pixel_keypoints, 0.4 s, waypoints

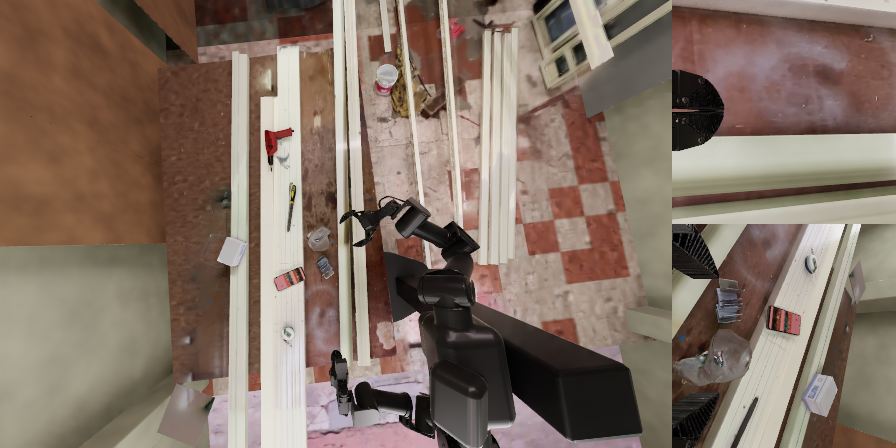R 42 50 966, -71 46 54, -51 -86 6, 105. L -2 659 1097, -13 -20 97, 99 -2 13, 0. Camera 1231, 0 -8 -100

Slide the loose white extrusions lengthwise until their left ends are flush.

L495710506497678504493678506
